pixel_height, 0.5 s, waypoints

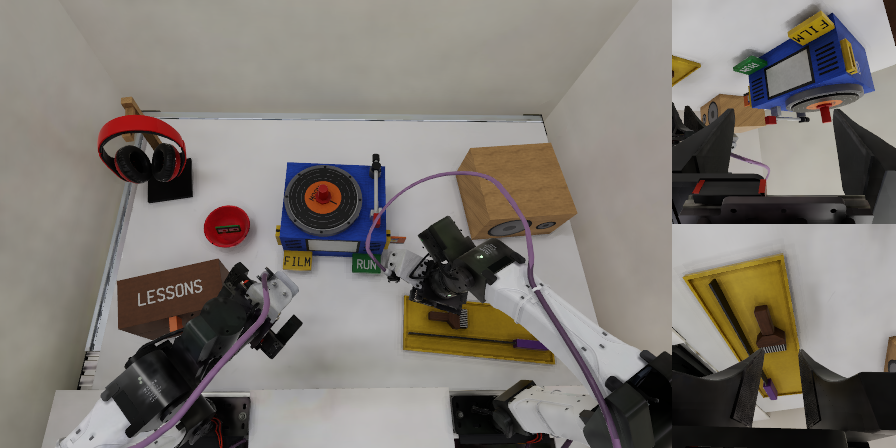R 238 793 190, -12 99 8, 27 -4 96, 36. L -100 691 154, 49 57 66, -73 -14 66, 87. Camera 887, 2 91 41, 100 -2 0

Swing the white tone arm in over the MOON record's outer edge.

R437272150519561521484 L272302195500500500501
